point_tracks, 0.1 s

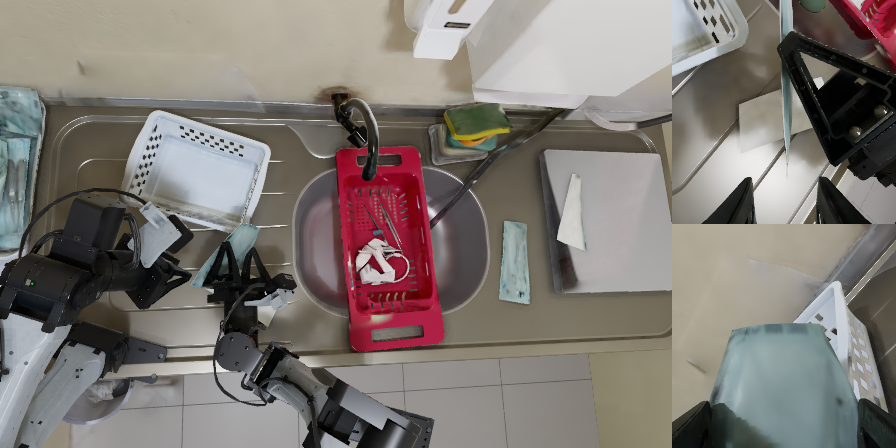R -171 51 834, -7 -97 24, 45 18 87, 70. L -256 74 757, 44 7 90, 70 60 -39, 32. Camera 979, 18 -19 -97
0: (241.0, 321.4, 0.805)
1: (222.8, 249.0, 0.794)
2: (254.9, 255.7, 0.873)
10: (113.2, 271.0, 0.650)
11: (186.5, 280.4, 0.747)
12: (168.3, 259.6, 0.767)

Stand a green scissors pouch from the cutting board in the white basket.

0: (239.3, 323.1, 0.797)
1: (222.4, 250.3, 0.786)
2: (252.2, 255.9, 0.860)
10: (114.1, 272.9, 0.652)
11: (188.0, 283.5, 0.747)
12: (170.5, 263.1, 0.769)
